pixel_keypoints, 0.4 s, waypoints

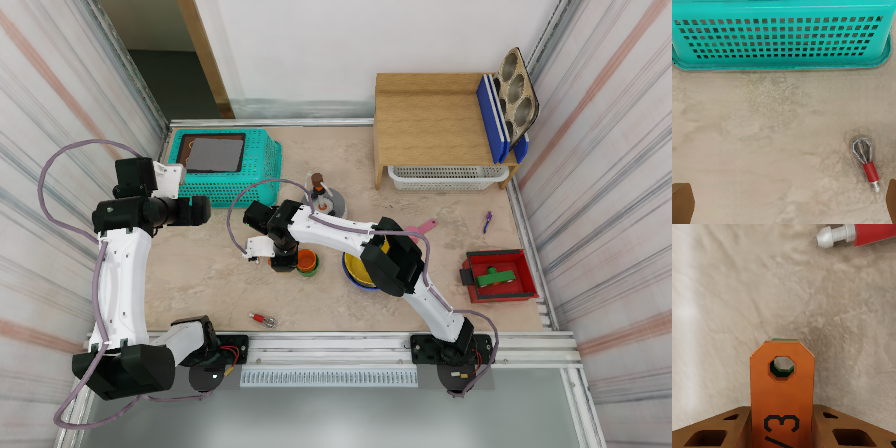R -142 100 989, -17 47 87, -7 -88 47, 21. L -351 -35 848, 1 -9 100, 100 -1 -1, 82. Camera 960, -1 -48 -88

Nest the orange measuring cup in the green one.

R450528501448571497448541505 L324482500373477500327477500
